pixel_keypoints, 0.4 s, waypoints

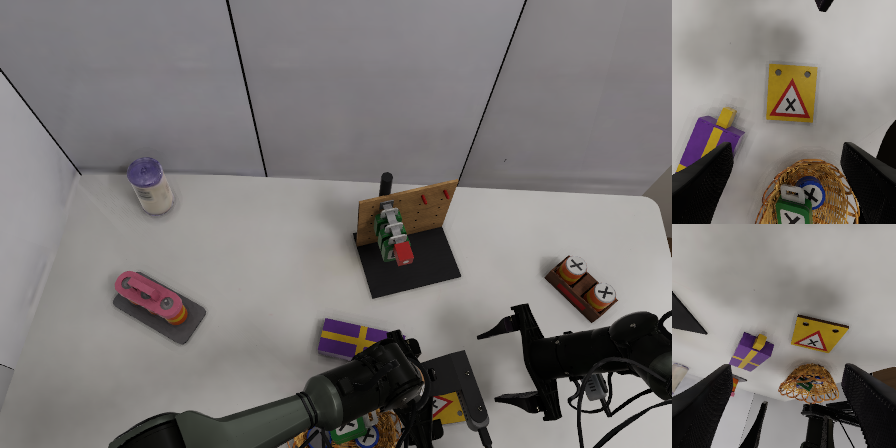R 249 221 835, -61 32 72, 22 95 -24, 87. L 123 254 803, 29 37 88, 21 87 -44, 86. Camera 942, -1 -46 -89

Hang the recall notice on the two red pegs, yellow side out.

R712725547630704530650812500 L484724441529783454498674452
